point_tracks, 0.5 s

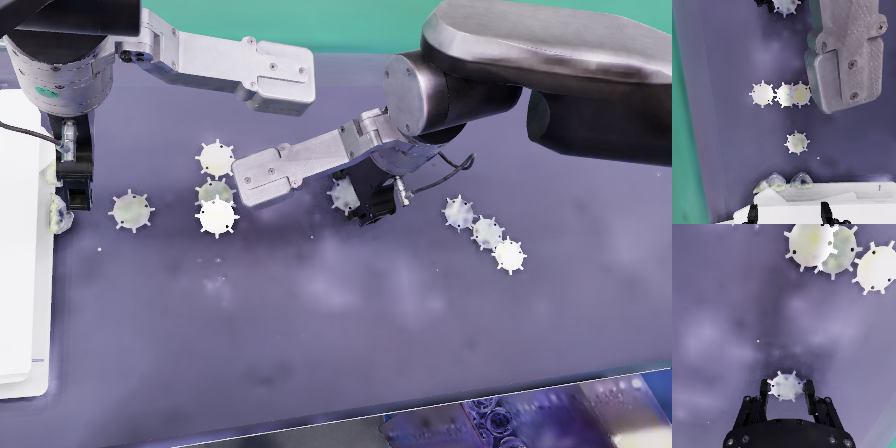R 17 -34 737, -27 25 93, -33 -93 16, 40. L -209 -61 575, -27 25 93, 7 97 -24, 69. Camera 697, 28 -25 -93
0: (391.0, 151.4, 0.626)
1: (361.3, 217.6, 0.732)
2: (342.5, 165.3, 0.742)
10: (69.2, 86.5, 0.463)
11: (80.6, 201.8, 0.564)
12: (82.0, 98.6, 0.585)

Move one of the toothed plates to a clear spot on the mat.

0: (373.8, 157.3, 0.632)
1: (344.9, 219.1, 0.739)
2: (329.3, 172.3, 0.748)
10: (69.0, 86.4, 0.463)
11: (80.5, 201.6, 0.564)
12: (81.8, 98.5, 0.585)
